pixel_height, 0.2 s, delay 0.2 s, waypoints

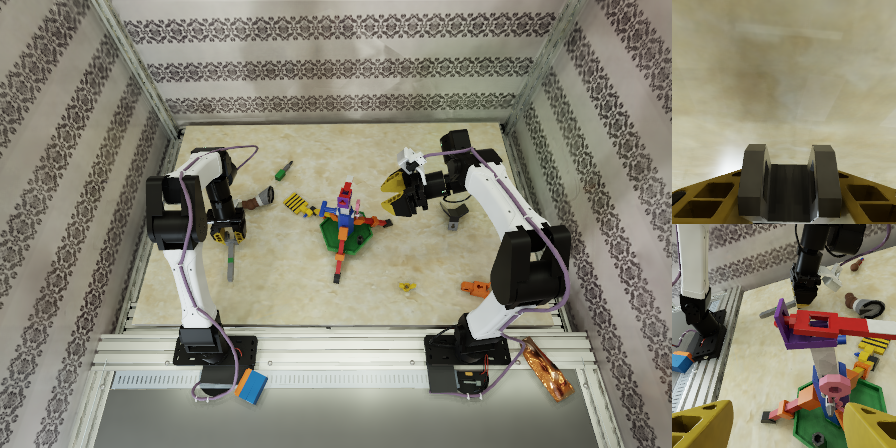R 102 716 470, -94 34 -3, 8 31 95, 57. L -314 916 465, 4 89 -46, 100 0 8, 34. Camera 966, -2 87 49, 100 2 0

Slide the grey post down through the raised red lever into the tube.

R387193246508500502481 L233237055506504504466
